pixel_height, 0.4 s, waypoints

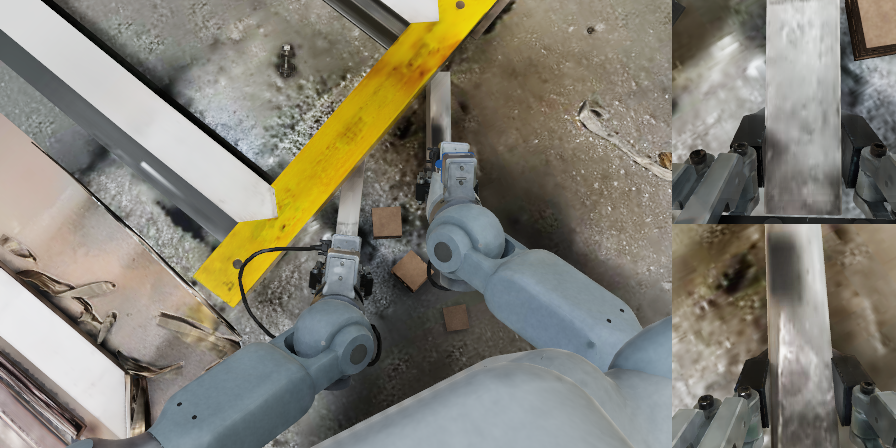R 164 1288 329, 1 85 53, 100 0 -1, 32. L 13 1298 188, 5 89 46, 99 0 -11, 33. Camera 1331, 0 98 19, 100 0 0

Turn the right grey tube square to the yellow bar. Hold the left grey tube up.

R439170043500500500468 L345258035501500499467
